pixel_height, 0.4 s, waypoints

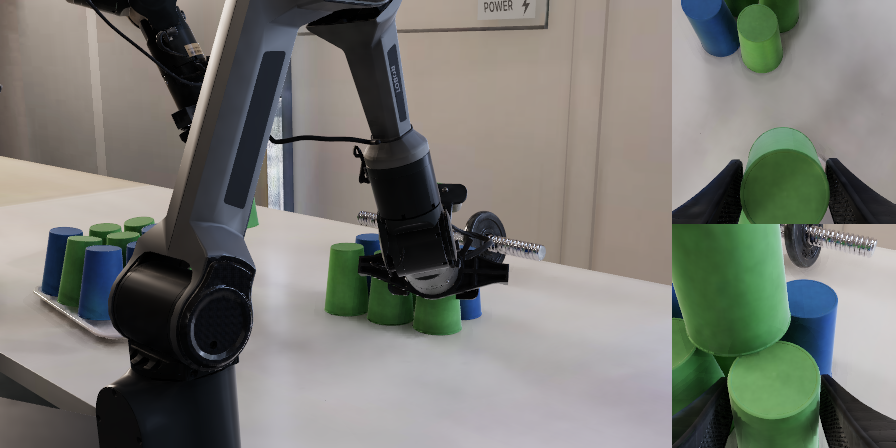R 121 261 883, 21 43 88, 97 0 -23, 49. L -131 134 957, 42 90 -10, -18 -2 -98, 46. Camera 321, 0 21 98, 100 0 0

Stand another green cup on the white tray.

R438280060500500500496 L147167195497538495496
